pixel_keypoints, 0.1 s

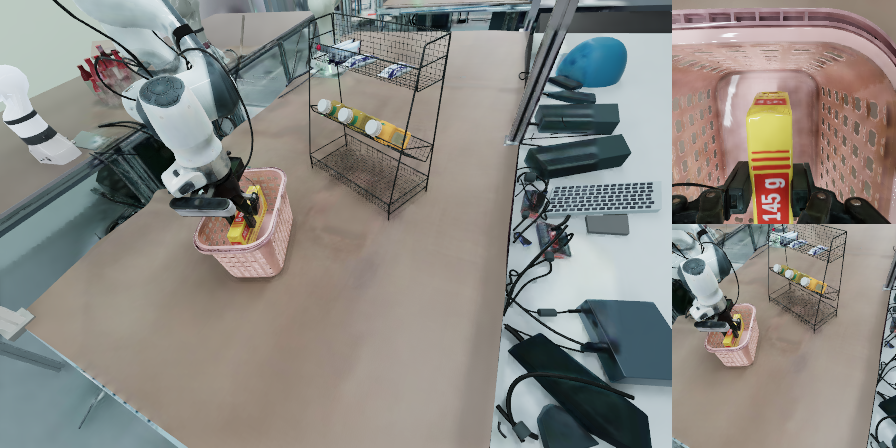R -245 -5 741, 8 58 81, -99 -1 10, 29. Camera 655, -12 -65 -75

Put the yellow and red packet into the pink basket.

R396469527417511525409512521
